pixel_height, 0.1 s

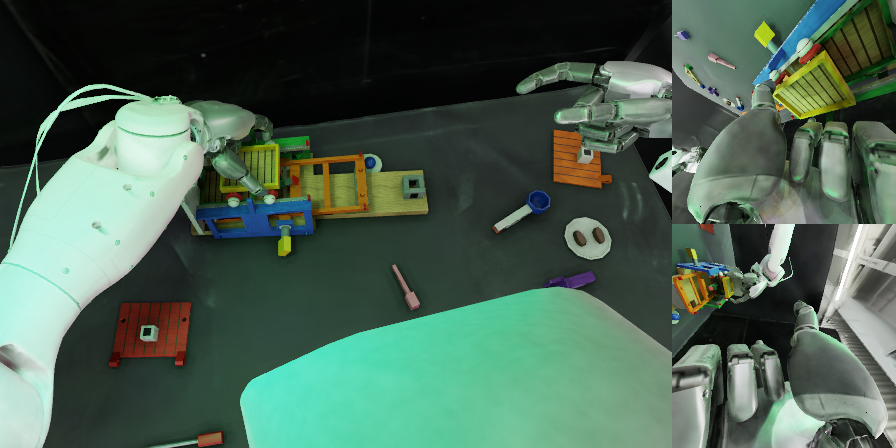R 246 487 367, -96 13 -23, 12 -56 -82, 82, tips -59 -49 200, -58 -147 200, -25 -78 97, -5 -81 92, 14 -86 82. L -124 672 406, 21 98 -4, -1 4 100, 84, tips -59 49 198, -60 148 197, -27 76 99, -5 78 94, 13 84 84. Camera 799, 0 91 42, 100 0 0

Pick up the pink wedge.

R546112312500500500502t500500500i500501500m500500500 L252159141500500500502t500500500i500500500l500500500
